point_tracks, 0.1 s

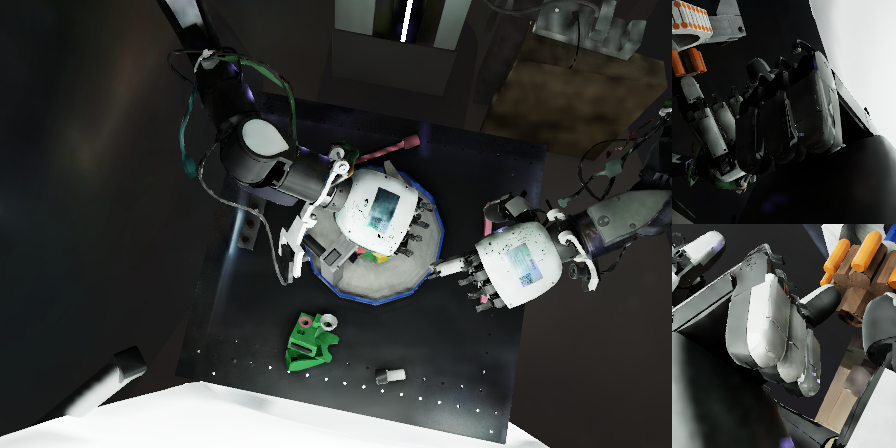R 60 -29 1008, 25 -21 95, -87 -47 13, 18, tips 20 93 71, 20 49 76, 16 74 8, 35 72 0, 52 73 -14. L 176 26 994, -63 -41 66, -70 67 -25, 89, tips 30 -127 71, 26 -12 75, 20 -72 11, 36 -69 -3, 50 -67 -14. Camera 1182, 0 -25 -97
0: (360.7, 220.6, 0.895)
1: (392.3, 209.4, 1.006)
2: (368.0, 196.4, 1.011)
3: (0.020, 0.093, 0.071)
4: (0.020, 0.049, 0.076)
5: (0.016, 0.074, 0.008)
6: (0.035, 0.072, 0.000)
7: (0.052, 0.073, -0.014)
10: (539.4, 284.6, 0.914)
11: (440.0, 271.6, 0.980)
12: (493.1, 216.2, 1.007)
13: (0.030, -0.127, 0.071)
14: (0.026, -0.012, 0.075)
15: (0.020, -0.072, 0.011)
16: (0.036, -0.069, -0.003)
17: (0.050, -0.067, -0.014)

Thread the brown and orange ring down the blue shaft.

0: (361.2, 223.4, 0.906)
1: (385.1, 208.8, 1.019)
2: (372.3, 202.0, 1.021)
3: (0.020, 0.093, 0.072)
10: (539.3, 284.5, 0.914)
11: (438.4, 273.0, 0.979)
12: (494.3, 214.7, 1.008)
14: (0.026, -0.013, 0.075)
